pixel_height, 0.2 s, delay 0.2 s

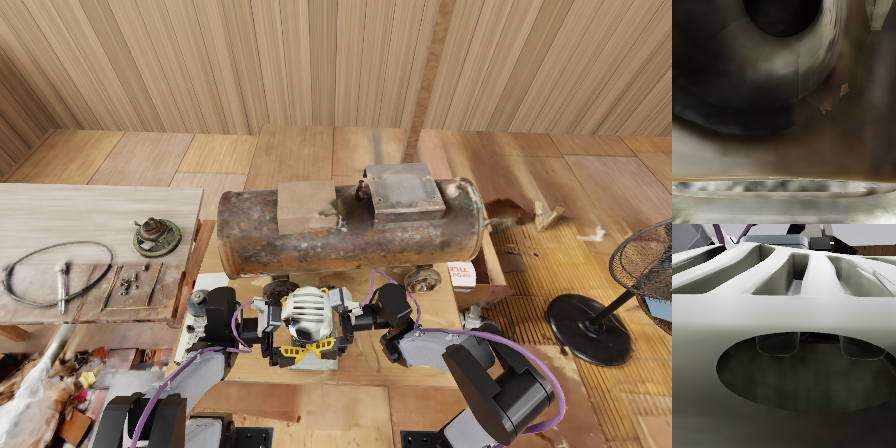R -40 675 274, -99 0 -11, -11 2 99, 93. L -60 706 274, 99 7 9, 9 -2 -100, 93. Camera 862, 2 77 63, 100 -2 0

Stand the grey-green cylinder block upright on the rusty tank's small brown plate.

R311322186501501500455 L302329154499500500500
